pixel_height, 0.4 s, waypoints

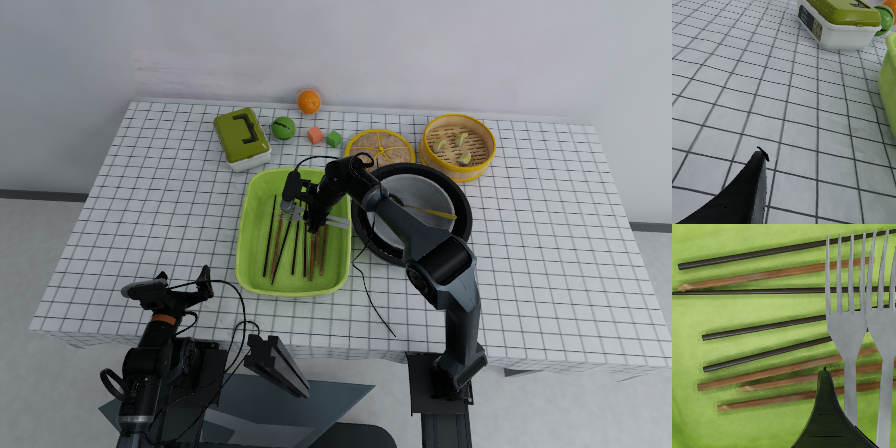R -54 782 445, -32 94 12, 21 -5 98, 38. L -339 790 292, -1 37 93, 98 -19 9, 100. Camera 908, 1 88 47, 100 -1 0

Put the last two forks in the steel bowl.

R384210136513495492462
